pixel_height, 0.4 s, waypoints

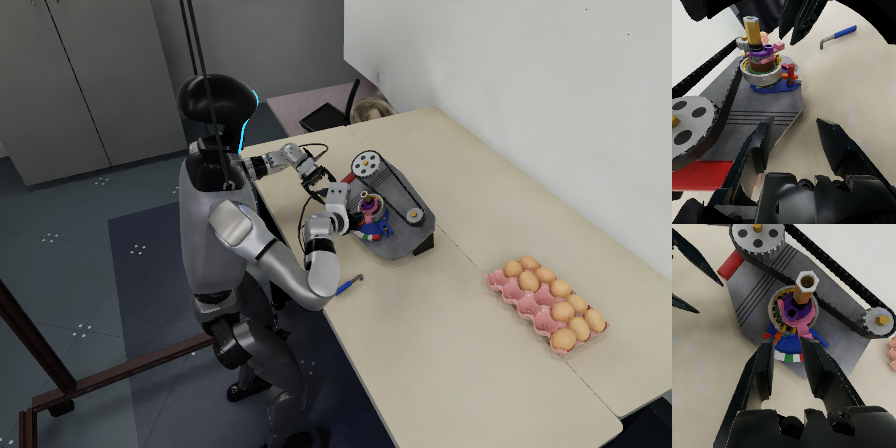R 48 761 865, 50 45 74, 87 -28 -42, 27. L -16 797 991, 65 39 -66, -75 48 -45, 49. Camera 863, 0 67 74, 100 0 0

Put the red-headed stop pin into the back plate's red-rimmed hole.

R365217112492476491501 L330196065498499500501
